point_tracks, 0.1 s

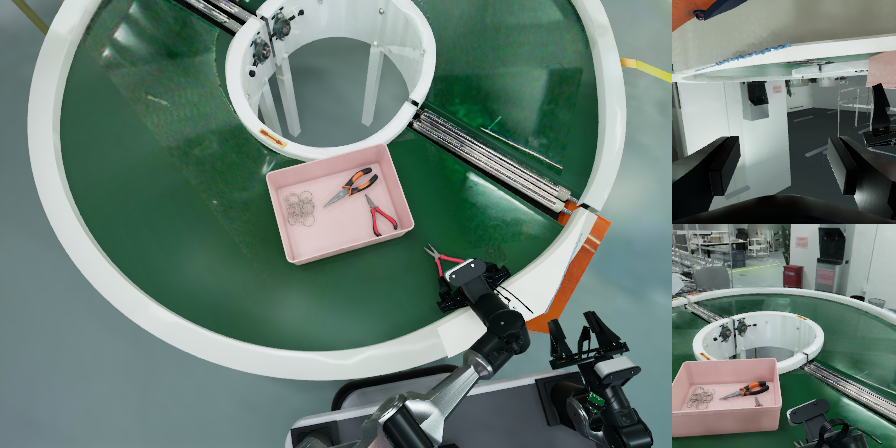R 505 201 855, -22 -88 42, -98 19 -12, 71. L 283 110 923, -12 -36 92, -86 50 8, 70. Camera 996, 0 -27 -96
0: (598.6, 375.7, 0.804)
1: (590.1, 313.0, 0.860)
2: (551.7, 322.1, 0.849)
10: (481.9, 299.3, 0.812)
11: (440.7, 281.1, 0.926)
12: (475.3, 262.0, 0.919)

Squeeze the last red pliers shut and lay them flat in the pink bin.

0: (598.7, 375.7, 0.804)
1: (590.1, 313.0, 0.860)
2: (551.7, 322.1, 0.849)
10: (481.1, 298.5, 0.811)
11: (439.3, 279.6, 0.924)
12: (474.1, 260.6, 0.917)
